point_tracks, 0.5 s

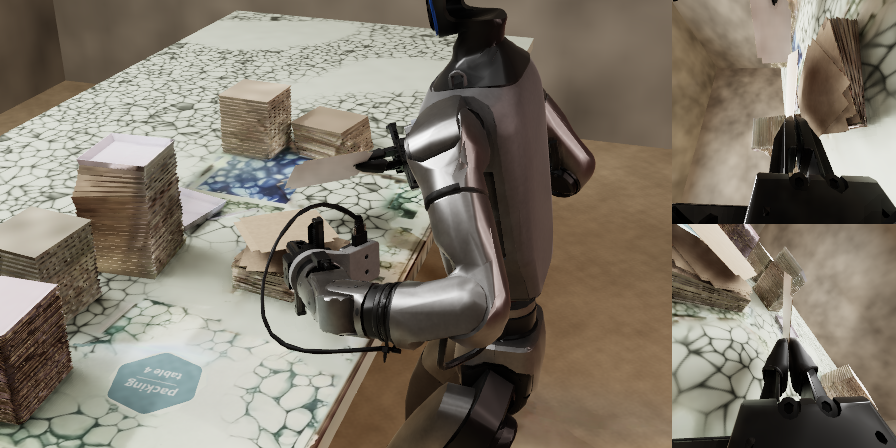R 36 -91 1291, -96 20 -20, -25 -94 24, 1. L -54 29 1088, -30 -32 90, 4 94 35, 1. Camera 620, 0 -88 -47
0: (432.1, 150.4, 1.315)
1: (361.2, 170.9, 1.288)
2: (357.8, 158.6, 1.293)
10: (320.0, 282.0, 0.980)
11: (294.6, 253.9, 1.091)
12: (293.8, 239.1, 1.084)

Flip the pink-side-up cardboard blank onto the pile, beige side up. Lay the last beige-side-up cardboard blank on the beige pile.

0: (427.7, 150.8, 1.313)
1: (357.2, 173.0, 1.285)
2: (353.9, 160.6, 1.287)
10: (319.7, 280.4, 0.980)
11: (294.4, 251.9, 1.091)
12: (293.7, 237.6, 1.084)
